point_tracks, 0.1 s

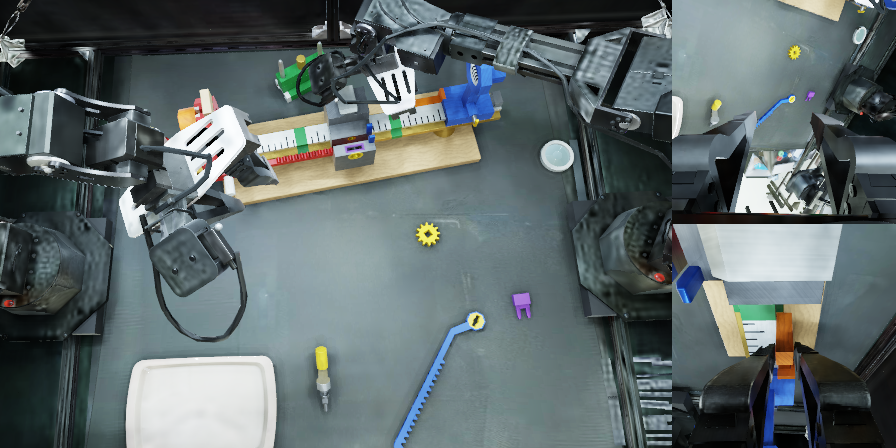R 103 -202 855, 23 21 95, -20 -95 26, 14. L -86 -33 565, 51 16 84, 77 -52 -37, 43. Camera 885, 0 -27 -96
0: (391.5, 55.6, 0.741)
1: (404.7, 104.1, 0.850)
2: (399.7, 84.9, 0.859)
10: (161.6, 161.3, 0.464)
11: (275.1, 174.5, 0.553)
12: (231.2, 208.0, 0.576)

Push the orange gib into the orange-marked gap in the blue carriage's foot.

0: (398.8, 52.3, 0.742)
1: (410.4, 97.5, 0.853)
2: (407.5, 86.2, 0.859)
10: (161.8, 161.2, 0.464)
11: (275.4, 174.3, 0.553)
12: (231.1, 208.0, 0.576)
